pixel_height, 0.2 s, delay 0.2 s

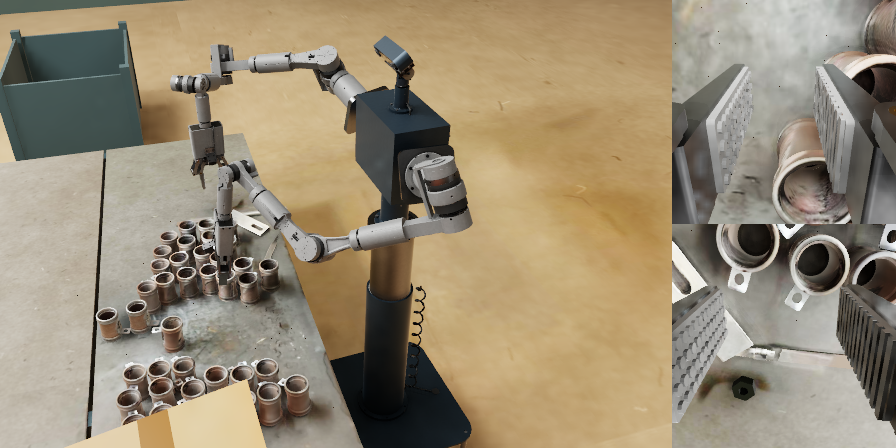R -390 1029 1735, -1 100 1, -92 0 -38, 48. L -321 1138 1402, -12 99 -4, -27 0 96, 28. Base. Camera 1260, 0 56 83, 100 0 0

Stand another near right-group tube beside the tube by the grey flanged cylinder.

R212183231500500500502 L225267125505500487499 B500500498
